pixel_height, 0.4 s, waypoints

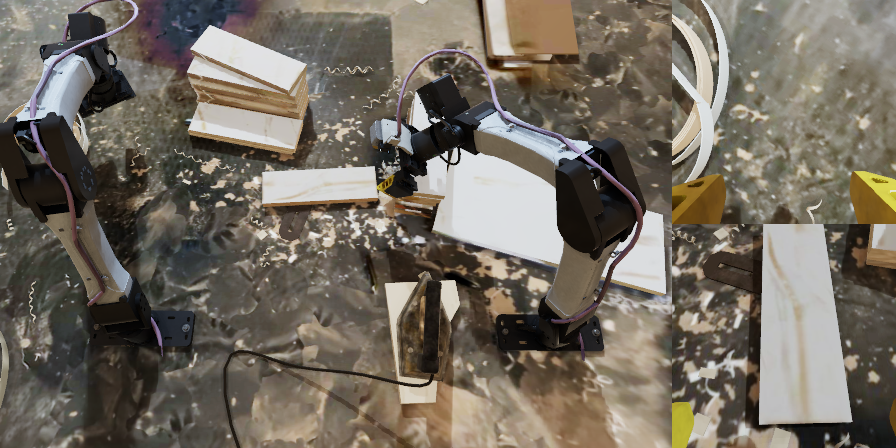R 83 853 492, -76 65 -4, -5 1 100, 94. L -510 854 656, -35 88 31, 80 12 58, 61. Camera 962, -1 92 39, 100 1 0

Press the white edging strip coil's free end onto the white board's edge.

R381165109500500500501 L083102117516463513499
